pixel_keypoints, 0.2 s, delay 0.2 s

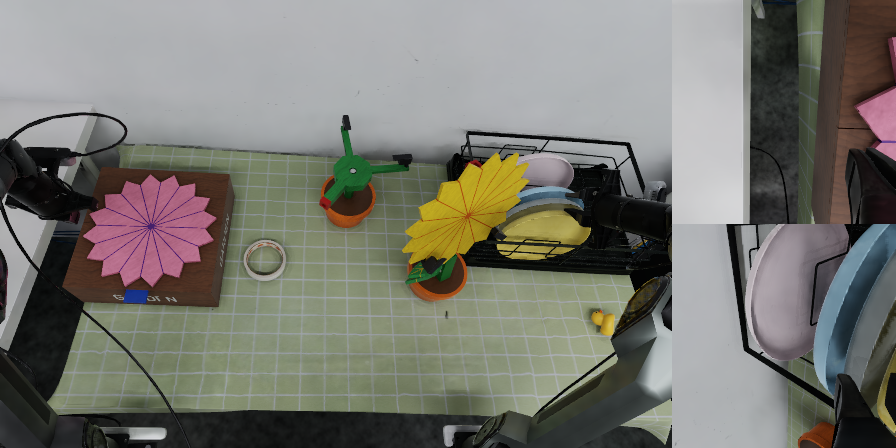R 455 -42 831, -25 -23 94, -6 97 22, 19. L -500 -14 821, -8 35 93, 100 3 7, 0. Camera 893, 8 -47 -88

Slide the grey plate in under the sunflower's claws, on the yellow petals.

R783488517731457516728482514
